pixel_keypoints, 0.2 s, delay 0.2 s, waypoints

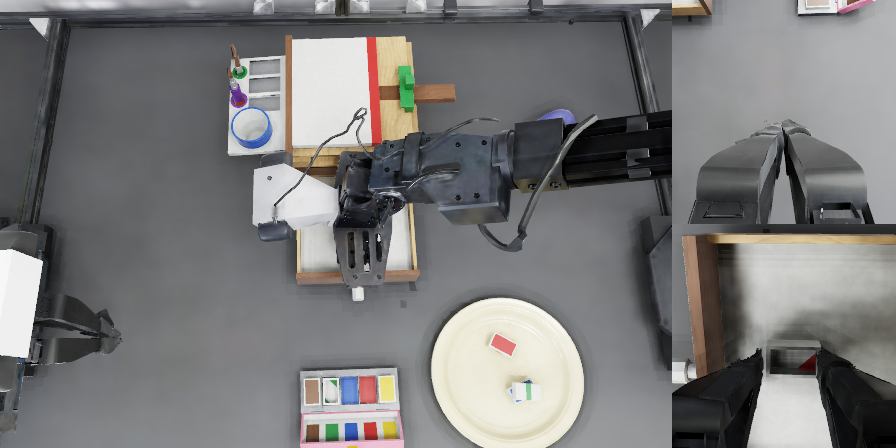R 17 20 663, -17 31 94, -2 -95 31, 29. L -198 97 467, 58 24 78, 1 95 -30, 0. Camera 679, -1 -30 -95

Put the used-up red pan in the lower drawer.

R533474506509548505508498503 L127649500271687499274652499
